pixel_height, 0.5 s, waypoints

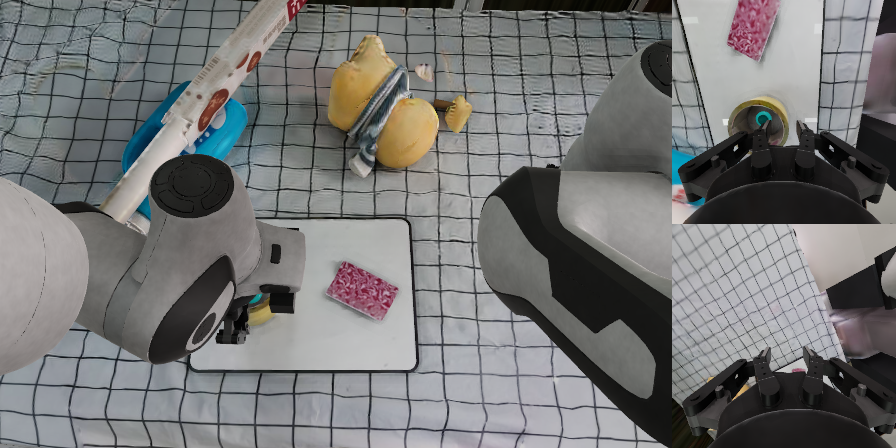R 229 667 274, 0 100 -1, -47 -1 -88, 52. L -120 815 280, 0 100 1, -4 1 -100, 40. Camera 869, 0 90 44, 100 0 0

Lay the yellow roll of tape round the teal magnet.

R549270202500500500501 L238306084499500500499
